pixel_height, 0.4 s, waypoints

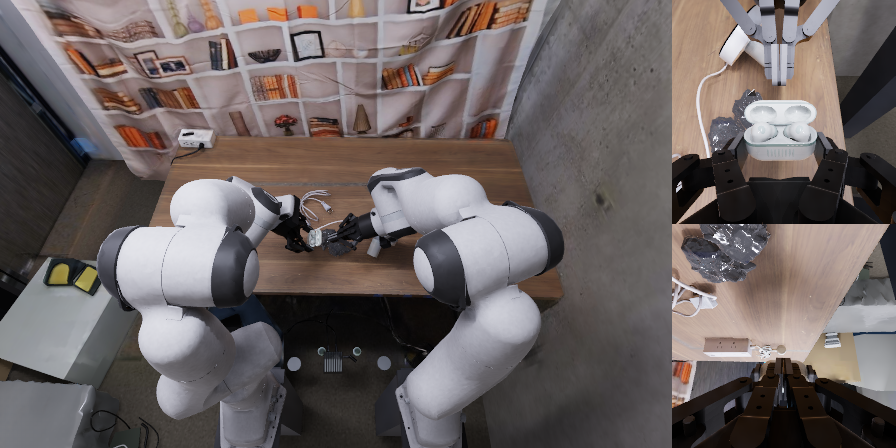R -5 962 576, -82 57 1, -1 1 -100, 1. L -84 972 575, 61 79 -1, 0 -1 -100, 57. Camera 1128, 0 84 55, 100 0 0

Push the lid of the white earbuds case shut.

R327238165500499499499 L310239158500500500460
